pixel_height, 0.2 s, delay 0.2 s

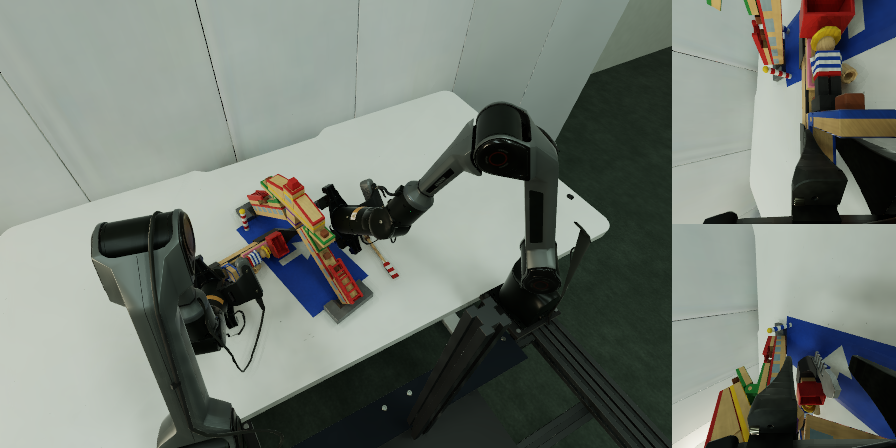R -25 717 599, -57 61 55, 39 79 -47, 73. L -248 748 459, -16 55 82, 37 80 -46, 30. Camera 804, 0 78 63, 100 0 0

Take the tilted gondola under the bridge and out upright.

R325219088500500500501 L239262061503498499470
